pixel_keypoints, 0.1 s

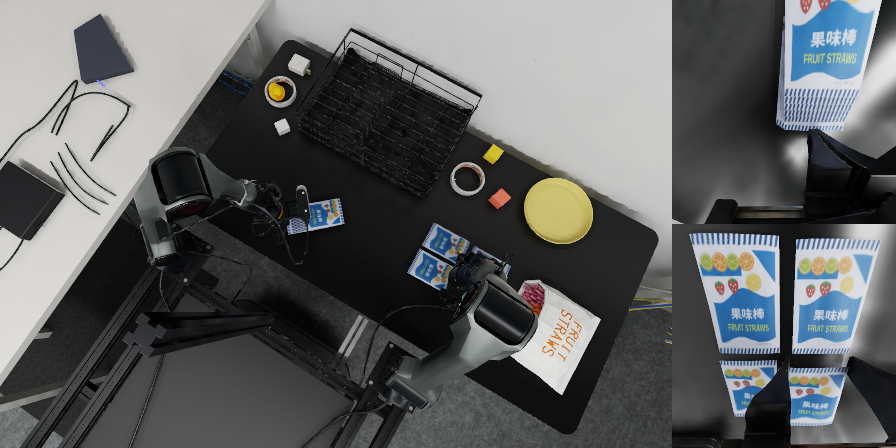R 304 150 1051, -1 22 97, -50 84 -20, 72. L -143 -6 1090, 8 19 98, 16 97 -21, 0. Camera 1081, 0 -21 -98

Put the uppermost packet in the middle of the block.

R629580504623561505606613502 L438482502449502502448491502
